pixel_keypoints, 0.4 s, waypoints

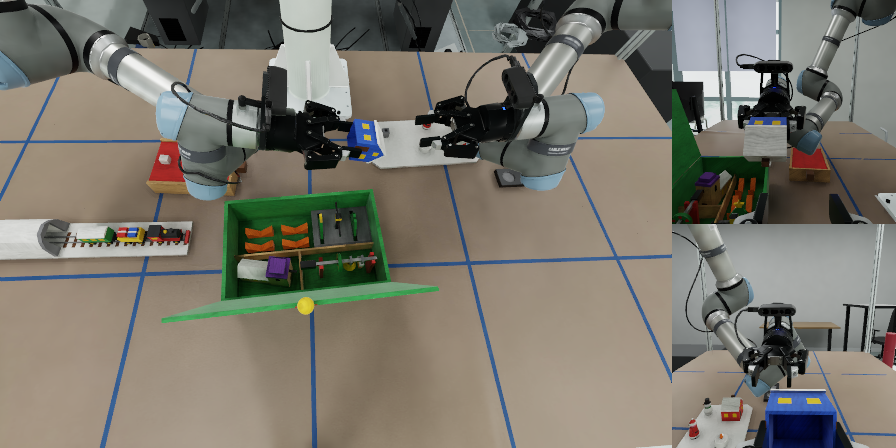R 35 -157 553, 97 6 26, 6 91 -41, 56. L 174 -187 597, -99 9 8, -5 -91 41, 54. Camera 707, 5 -42 -91

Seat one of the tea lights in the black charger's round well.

R420375358477407453477432481 L645325549586343627594384631
